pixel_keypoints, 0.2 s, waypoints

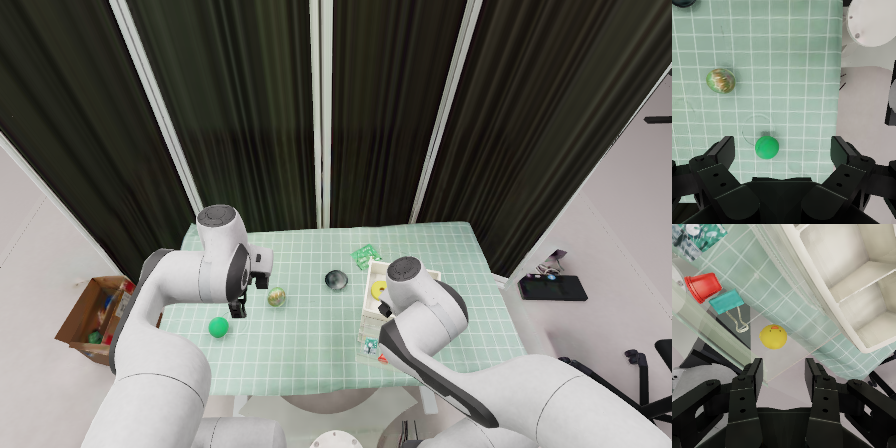R 227 308 922, 29 67 68, 70 -63 33, 38. L -233 191 903, -4 63 77, 2 77 -63, 85. Camera 1133, 2 -65 -76

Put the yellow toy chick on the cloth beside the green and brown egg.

R580632512575682505587662508
